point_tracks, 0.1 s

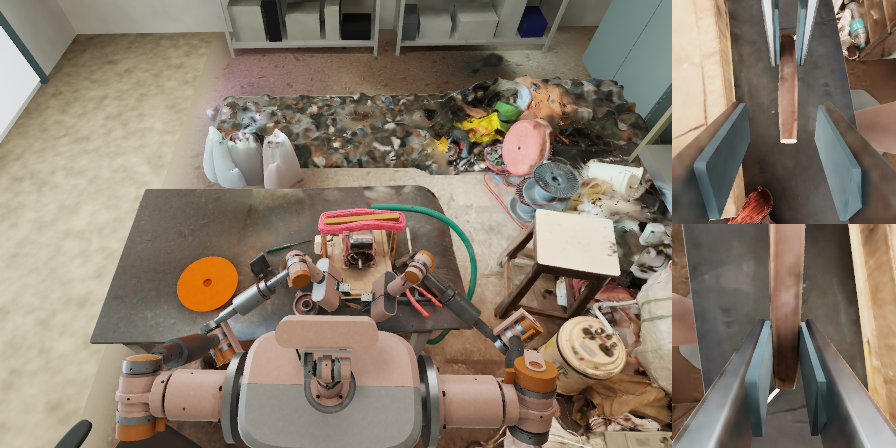R 105 287 1364, -40 48 78, 10 -82 56, 13. L 34 253 1333, 52 53 67, -10 82 -57, 35. Camera 1345, -3 -57 -82
0: (384.1, 296.1, 1.271)
1: (366.6, 312.8, 1.355)
2: (367.1, 303.6, 1.374)
10: (327.0, 284.2, 1.253)
11: (345.5, 307.4, 1.318)
12: (347.0, 292.2, 1.349)

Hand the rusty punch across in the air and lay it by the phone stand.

0: (384.1, 296.2, 1.271)
1: (366.7, 311.0, 1.359)
2: (367.0, 305.4, 1.370)
10: (329.3, 286.8, 1.264)
11: (347.6, 309.8, 1.328)
12: (349.0, 294.6, 1.359)
